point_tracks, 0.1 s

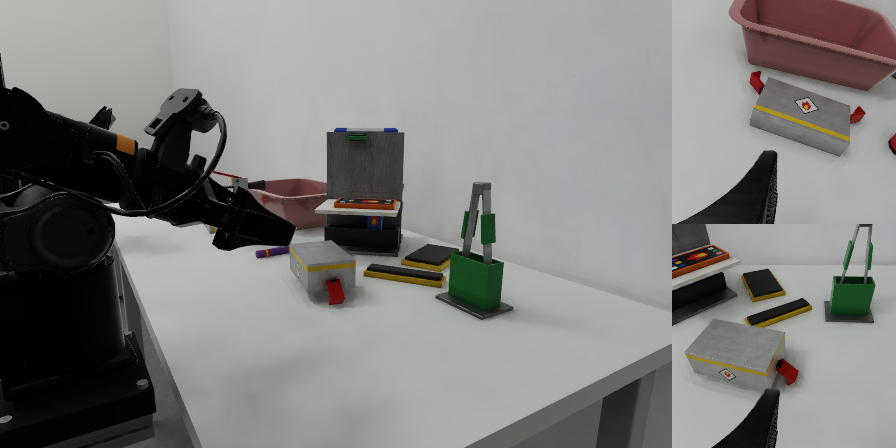R -84 -7 467, 74 27 61, 56 25 -79, 100. L -406 -112 944, 79 31 53, 58 -7 -81, 100. Camera 243, 0 -97 -22
0: (139.7, 179.1, 0.393)
1: (233.9, 204.9, 0.514)
2: (282.5, 232.6, 0.419)
10: (82.0, 148.3, 0.880)
11: (150.8, 166.0, 0.895)
12: (137.8, 175.4, 0.992)

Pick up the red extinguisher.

0: (146.6, 164.1, 0.396)
1: (240.6, 195.4, 0.510)
2: (283.4, 213.5, 0.432)
10: (83.0, 139.8, 0.875)
11: (150.6, 160.5, 0.887)
12: (139.2, 168.8, 0.986)
